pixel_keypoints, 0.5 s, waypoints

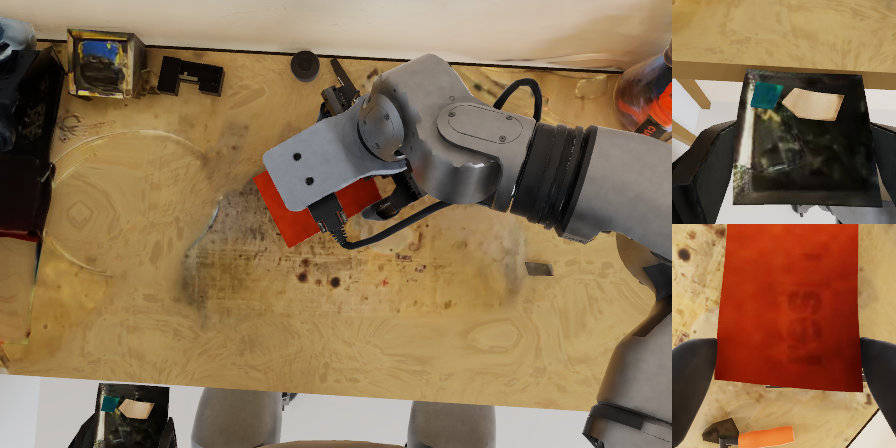R 11 -48 633, -27 21 94, -46 -88 7, 75. L -198 195 691, 7 -75 65, 100 4 -6, 70. Camera 699, -1 -7 -100

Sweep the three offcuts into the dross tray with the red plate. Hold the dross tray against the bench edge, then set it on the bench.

R565335486542440497516358493 L260916500321804502271800498
